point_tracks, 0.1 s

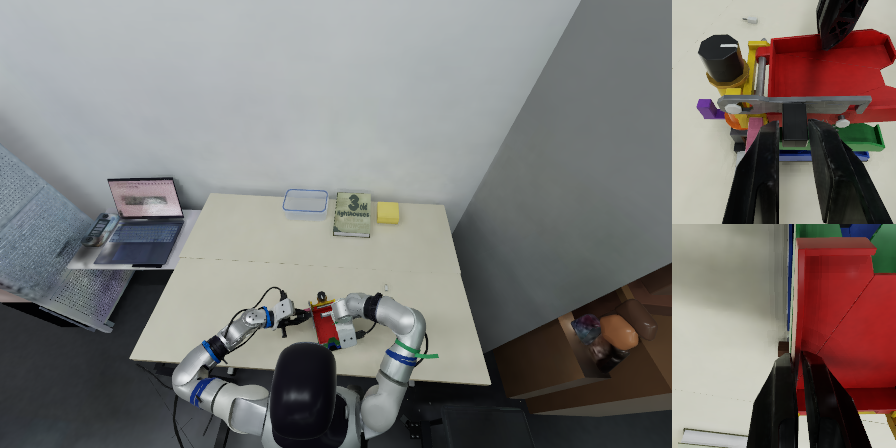R 14 307 901, -3 44 90, -97 21 -14, 2. L -100 294 889, 85 9 52, 26 78 -56, 14. Camera 1021, -2 -62 -79
0: (342.2, 313.4, 0.793)
1: (343.5, 318.0, 0.902)
2: (336.8, 319.8, 0.899)
10: (268.3, 319.3, 0.826)
11: (305.9, 321.0, 0.879)
12: (303.8, 310.9, 0.898)

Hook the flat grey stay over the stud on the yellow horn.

0: (342.2, 313.4, 0.793)
1: (343.2, 318.1, 0.902)
2: (337.2, 319.7, 0.899)
10: (268.3, 319.3, 0.826)
11: (305.5, 319.8, 0.883)
12: (304.4, 313.7, 0.894)
